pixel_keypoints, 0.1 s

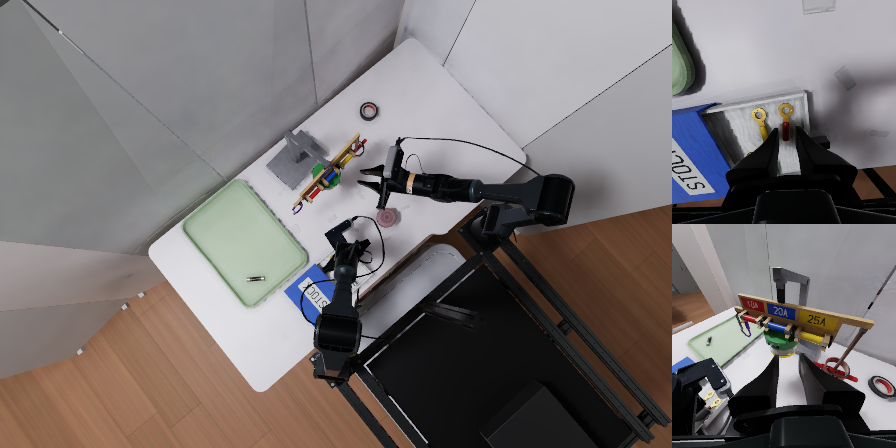R 76 -130 1089, -90 -18 41, 26 -96 15, 25. L 31 105 1248, 0 13 99, 84 -54 7, 21. Camera 1284, 0 -14 -99

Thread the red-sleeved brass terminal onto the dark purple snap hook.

R569439499525444498530417498 L511548510514547509506555509
